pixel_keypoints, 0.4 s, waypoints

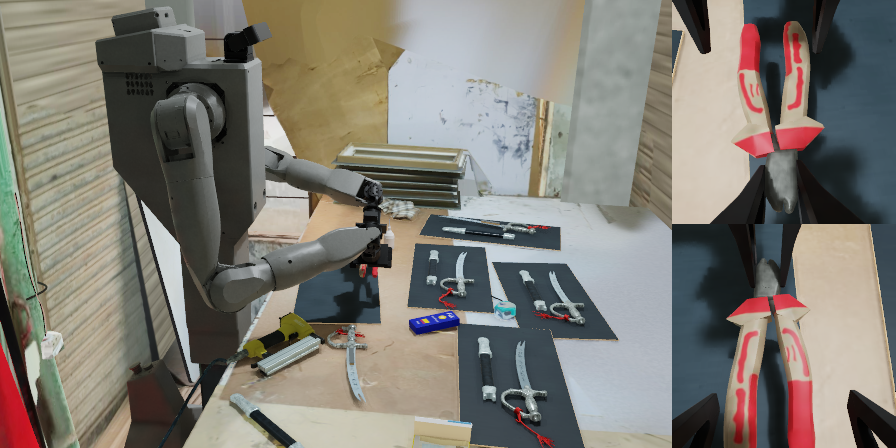R 109 125 2037, 7 41 91, 100 3 -9, 79. L 108 92 2133, -9 91 -41, -99 -6 8, 19. Camera 914, 0 -94 -34

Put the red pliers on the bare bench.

R532533468517556468547557470 L528485535523532534528532534
